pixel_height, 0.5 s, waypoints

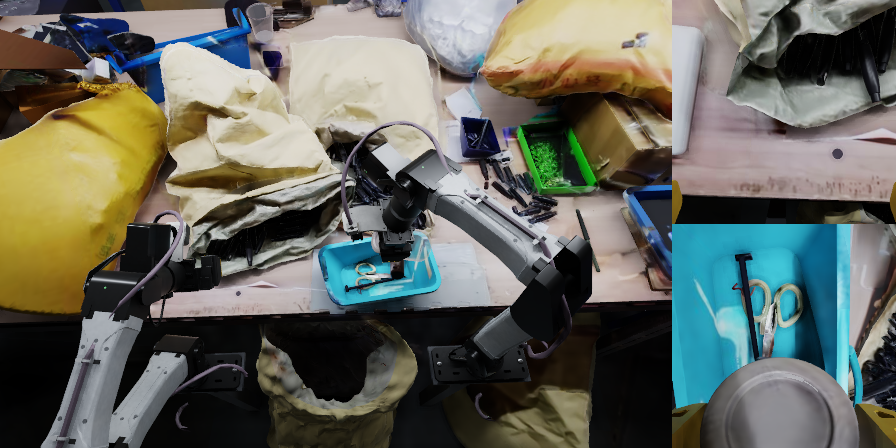R 85 736 386, -20 98 3, -12 -6 99, 61. L -319 752 328, -1 86 52, 100 -3 6, 93. Camera 926, -2 87 50, 100 2 0

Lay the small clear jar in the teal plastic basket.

R346251168502491480460 L167280145504510501501
